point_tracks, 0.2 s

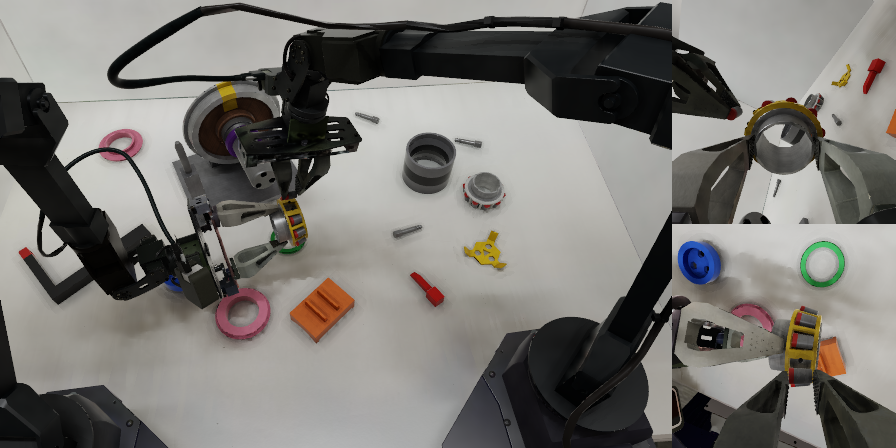R -59 -47 649, -20 63 75, 90 -19 39, 15. L -88 4 692, 92 -32 22, 19 87 46, 50. Camera 715, -1 -56 -83
0: (305.4, 118.5, 0.559)
1: (279.8, 191.0, 0.642)
2: (303.9, 187.0, 0.656)
10: (192.3, 254.5, 0.667)
11: (280.6, 247.3, 0.708)
12: (268.4, 205.4, 0.676)

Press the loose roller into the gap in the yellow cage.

0: (306.7, 121.1, 0.561)
1: (286.6, 192.6, 0.647)
2: (300.4, 190.2, 0.655)
10: (192.3, 254.5, 0.667)
11: (276.9, 234.8, 0.699)
12: (272.3, 218.7, 0.686)
